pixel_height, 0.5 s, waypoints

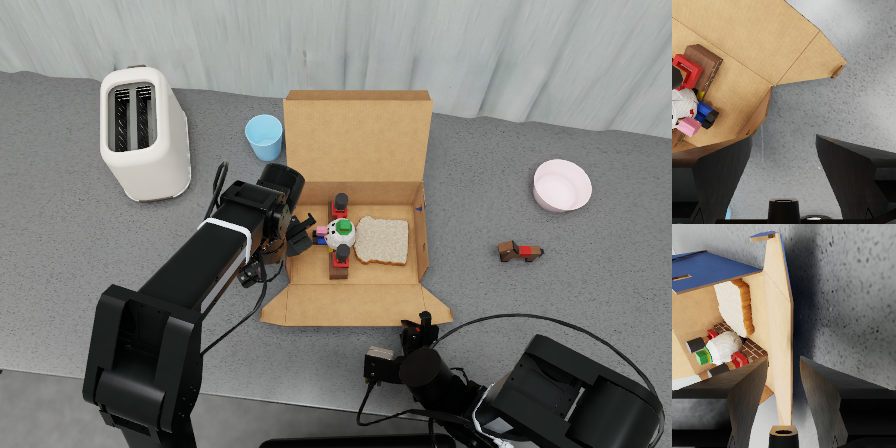R 130 889 182, -23 66 72, -2 73 -68, 28. L -100 821 284, -4 100 7, -82 1 -58, 55. Camera 956, 1 92 40, 100 -1 0

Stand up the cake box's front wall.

R397322041502496501501 L272262135500500500501
